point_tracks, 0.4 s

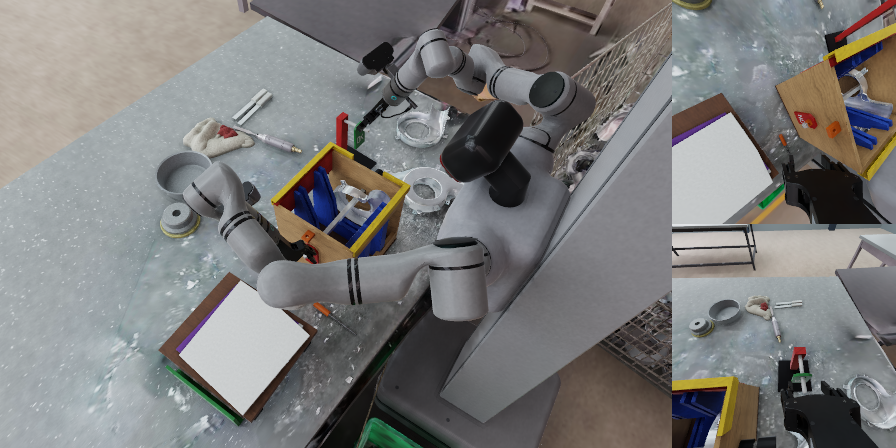R 87 -277 1221, -36 24 90, 64 -64 43, 58. L -80 92 1005, 41 45 79, 82 -56 -10, 57. Camera 1090, 0 -56 -83
0: (389.2, 98.9, 1.113)
1: (359.4, 128.8, 1.205)
2: (377.0, 113.0, 1.238)
10: (271.5, 243.0, 0.909)
11: (313.9, 256.2, 1.001)
12: (285.7, 275.4, 1.008)

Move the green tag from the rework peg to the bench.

0: (389.3, 99.0, 1.113)
1: (359.5, 128.8, 1.205)
2: (377.1, 113.1, 1.238)
10: (259.8, 236.1, 0.898)
11: (305.2, 245.4, 0.990)
12: (275.3, 258.3, 1.012)
